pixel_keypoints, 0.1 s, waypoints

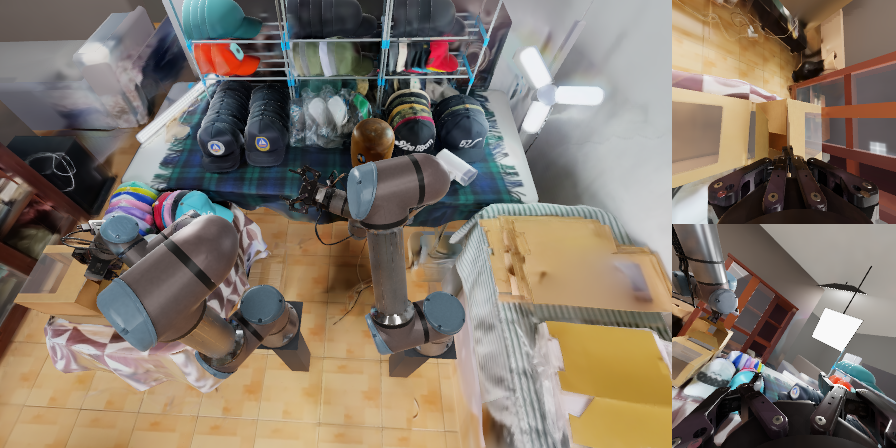R -168 -132 1057, -92 -34 19, 34 -94 -2, 88. L -748 131 997, -69 39 61, -72 -40 -56, 3. Camera 1073, -3 -53 -85

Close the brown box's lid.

R482457500444463500455416500 L272546504259564506264566501
